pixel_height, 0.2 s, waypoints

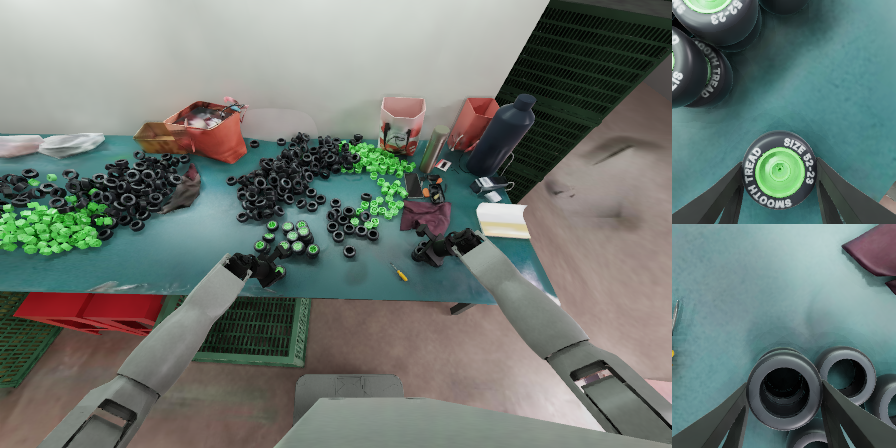R 332 821 410, -33 90 29, 67 1 74, 50. L -218 837 338, 36 89 28, 60 0 -80, 50. Base. Head 0 56. Camera 867, 0 83 55, 100 0 0

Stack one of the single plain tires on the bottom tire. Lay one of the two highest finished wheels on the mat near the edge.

R422252046501499500530 L278272029500500500458 B500500500
